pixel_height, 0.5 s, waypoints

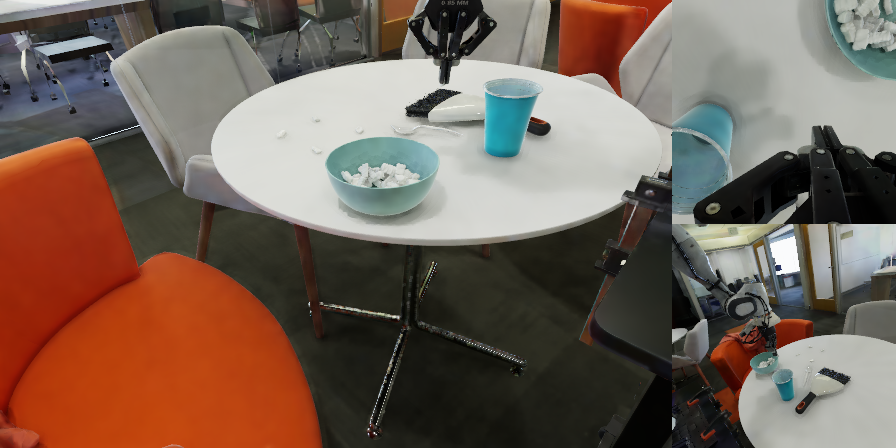R 157 212 692, -5 100 2, -100 -5 8, 4. Camera 372, -4 58 82, 100 7 0

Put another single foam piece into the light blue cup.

R498055171500436497496
